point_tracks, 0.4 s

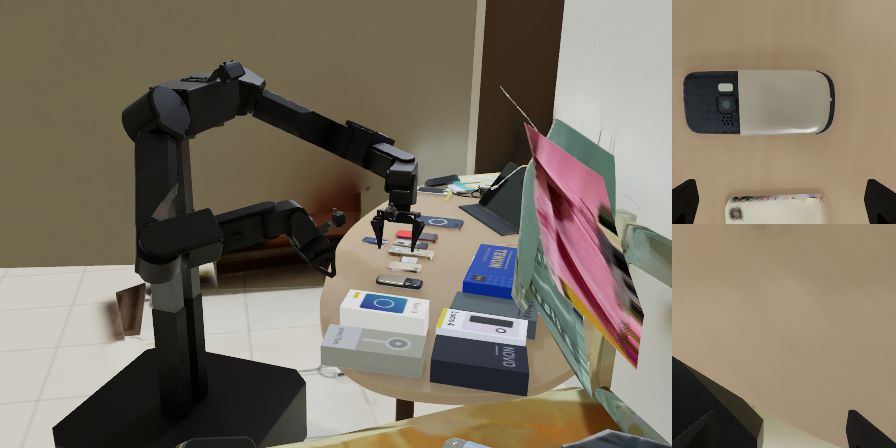R -24 106 1773, 45 74 50, 42 31 -85, 62. L 154 56 1884, -7 99 10, -95 -10 30, 82. Camera 790, 0 -94 -34
0: (302.2, 231.3, 1.713)
1: (319.2, 261.9, 1.808)
2: (333.1, 274.3, 1.738)
10: (400.0, 199.1, 1.871)
11: (376.9, 243.7, 1.899)
12: (415.9, 248.1, 1.868)

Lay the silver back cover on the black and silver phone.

0: (302.4, 231.2, 1.713)
1: (319.2, 261.7, 1.808)
2: (333.2, 274.2, 1.738)
10: (400.2, 199.1, 1.873)
11: (376.8, 243.6, 1.902)
12: (416.4, 248.1, 1.871)
